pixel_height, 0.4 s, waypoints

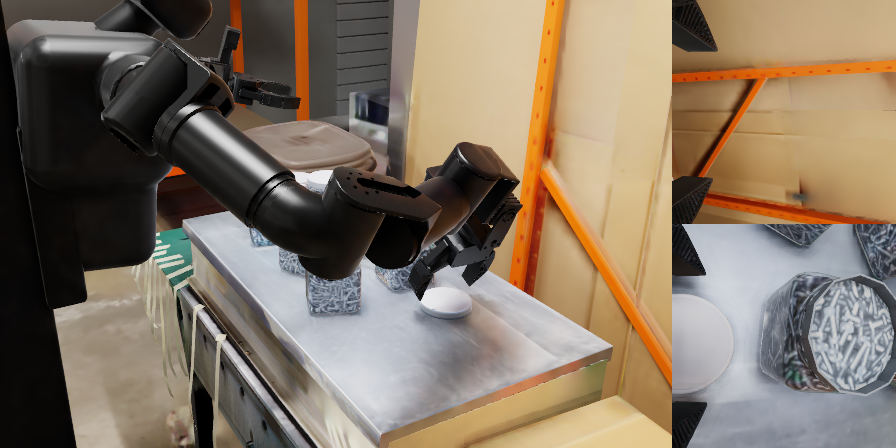R 184 623 1141, -21 91 37, 88 0 48, 103. L -80 395 1655, 94 23 23, 24 2 -97, 103. Camera 813, 0 39 92, 100 0 0

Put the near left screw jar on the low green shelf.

R403247279500497499499
